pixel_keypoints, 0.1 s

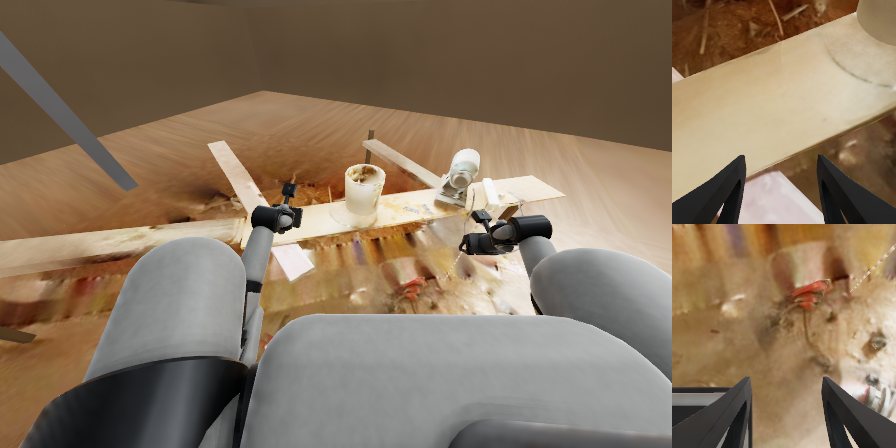R 474 87 674, 0 30 95, 100 1 -1, 46. L -159 -34 716, 10 -8 99, 98 19 -8, 46. Base. Camera 679, 0 -69 -72

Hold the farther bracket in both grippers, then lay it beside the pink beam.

R658525500620536500641536500 L447489500466489501451484499 B509497503
